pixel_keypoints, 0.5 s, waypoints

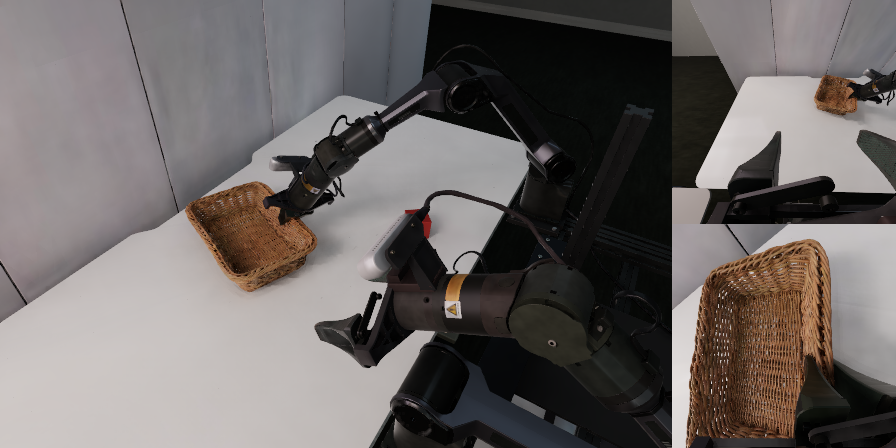R -111 -14 1041, -48 52 71, 80 -8 60, 14. L 17 88 540, -75 9 66, 52 -54 67, 99. Camera 703, 1 -77 -64

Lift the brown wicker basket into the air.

R473444502446489505453489498
